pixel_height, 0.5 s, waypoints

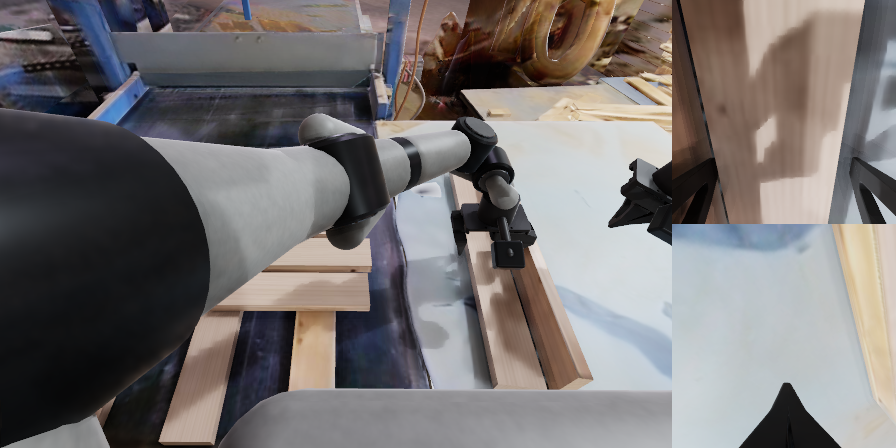R 463 387 388, -21 96 18, -83 -27 49, 0. L 283 485 409, 10 99 -1, -99 10 11, 84. Base. Camera 505, 0 71 70, 100 0 0

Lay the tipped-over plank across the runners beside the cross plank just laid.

R615221118500499500500 L484251017500500500447 B500500500
